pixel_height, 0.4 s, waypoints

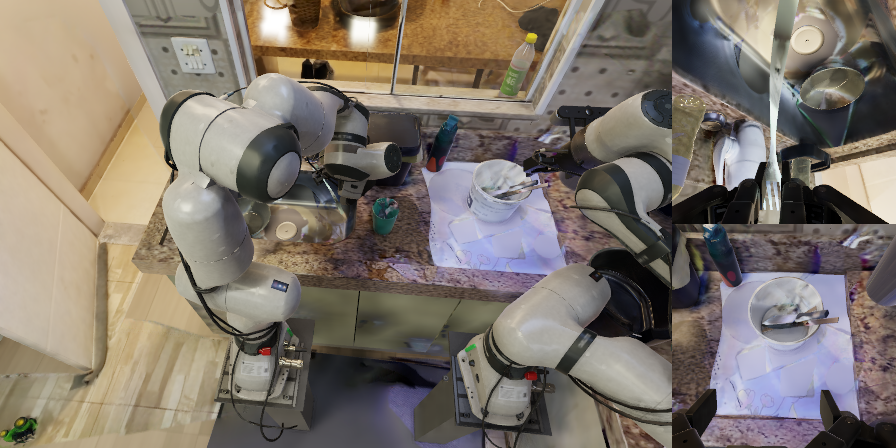R 499 677 617, 4 89 45, 100 0 -9, 89. L -63 866 804, -55 67 50, -68 -2 -73, 16. Camera 1241, -1 82 57, 100 1 0

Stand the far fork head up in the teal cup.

R547174565500500500501 L362162468552508537484
